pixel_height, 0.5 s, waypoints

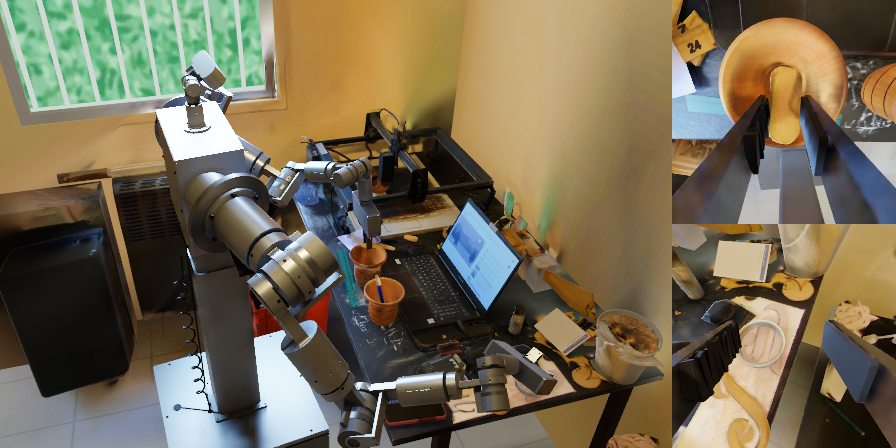R 539 1212 1084, 63 62 47, 60 0 -80, 60. L 108 1191 1625, 7 100 1, 28 -1 -96, 22. Camera 1356, 0 56 83, 100 0 0

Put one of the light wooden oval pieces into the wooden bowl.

R539370144500500500501 L367255118500500500497
